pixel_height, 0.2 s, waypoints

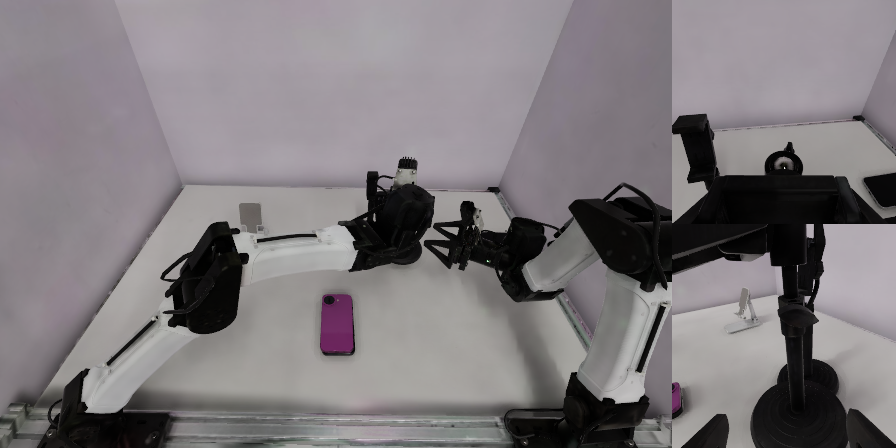R 238 523 561, -85 5 52, 52 6 85, 71. L 158 422 580, 26 14 96, 97 -8 -25, 71. Camera 661, 0 66 75, 100 -1 0

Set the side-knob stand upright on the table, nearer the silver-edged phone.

R425231135509498501499 L406195243500501500486
